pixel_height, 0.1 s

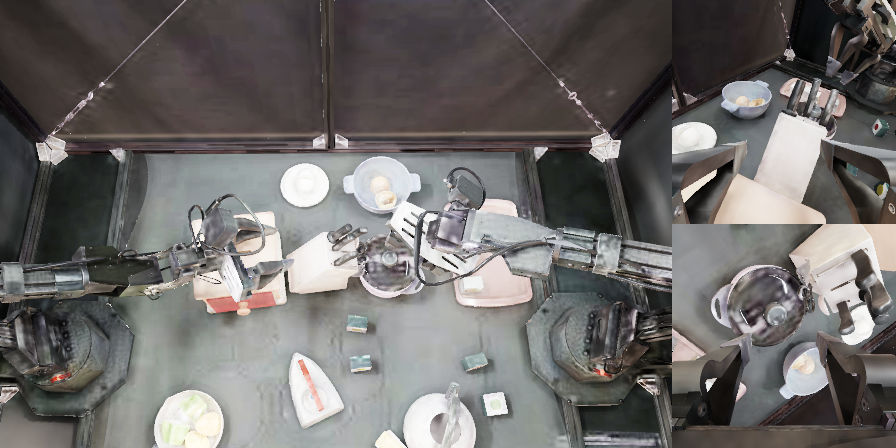R 123 869 311, -30 93 22, -81 -37 45, 55. L -89 872 319, 87 33 37, 45 -19 -87, 64. Camera 1036, 1 92 38, 100 -1 0

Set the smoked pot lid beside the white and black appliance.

R402247151477540499494
